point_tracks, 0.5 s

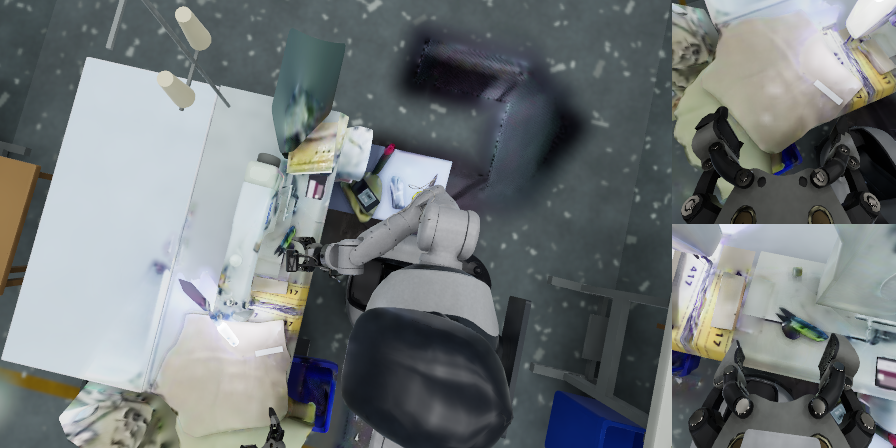R -143 103 1112, -78 2 63, 0 -100 3, 103. L -246 627 991, -65 -43 63, 58 -82 4, 121. Camera 1221, 0 -6 -100
0: (320.8, 255.0, 1.037)
1: (295.0, 271.0, 1.110)
2: (295.3, 235.8, 1.114)
10: (277.6, 459.4, 0.915)
11: (270.2, 406.1, 0.993)
12: (243.8, 444.1, 0.988)

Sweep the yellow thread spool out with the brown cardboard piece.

0: (313.8, 277.7, 1.061)
1: (287.7, 286.1, 1.134)
2: (290.2, 258.6, 1.136)
